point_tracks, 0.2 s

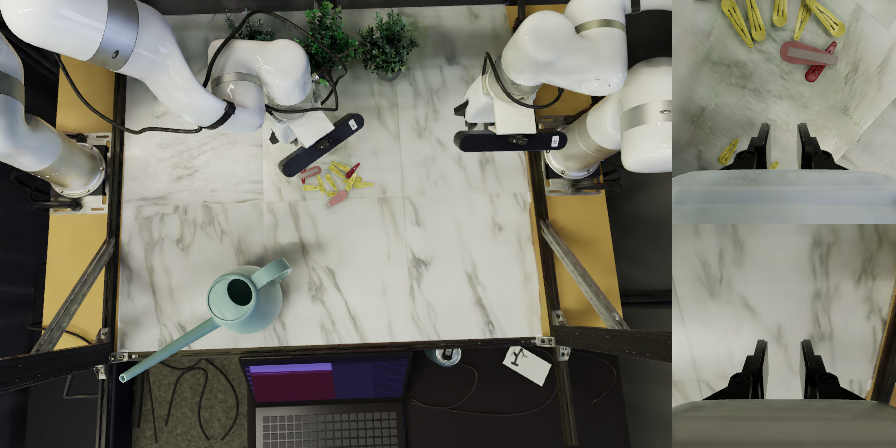R 281 -199 890, 0 17 98, 100 -3 0, 25. L -79 -188 958, -1 17 98, -80 59 -11, 22. Camera 967, 0 -17 -98
0: (500.9, 95.0, 0.772)
1: (467.7, 123.0, 0.890)
2: (490.5, 122.3, 0.890)
10: (293.6, 111.2, 0.840)
11: (290.4, 140.6, 0.956)
12: (306.6, 129.3, 0.960)

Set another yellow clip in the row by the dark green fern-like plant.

0: (500.9, 95.1, 0.772)
1: (467.8, 123.1, 0.890)
2: (490.3, 122.4, 0.890)
10: (327.2, 129.0, 0.834)
11: (323.1, 159.2, 0.949)
12: (333.8, 142.8, 0.955)
